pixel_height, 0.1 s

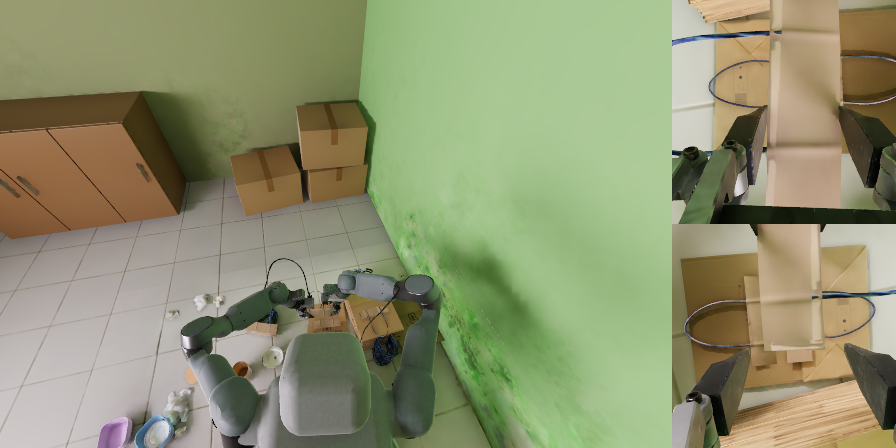R 6 1300 565, -24 97 1, -8 -3 100, 63. L -87 1331 557, 50 86 6, 8 3 -100, 47. Camera 1545, 2 75 66, 100 -3 0

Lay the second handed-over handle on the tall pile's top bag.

R331309245500500500501 L313313213500499500493
